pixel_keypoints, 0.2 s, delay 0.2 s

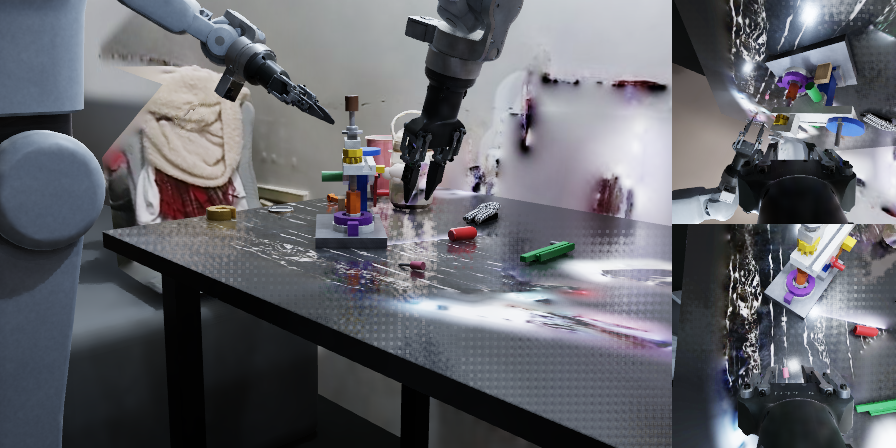R 118 -44 1083, -19 86 47, 81 -13 57, 37. L -21 -186 1305, 66 58 -48, 51 12 85, 37. Camera 304, 0 -98 -22

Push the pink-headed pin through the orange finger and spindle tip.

R603388512575510497598500501 L440323526491370524476350522
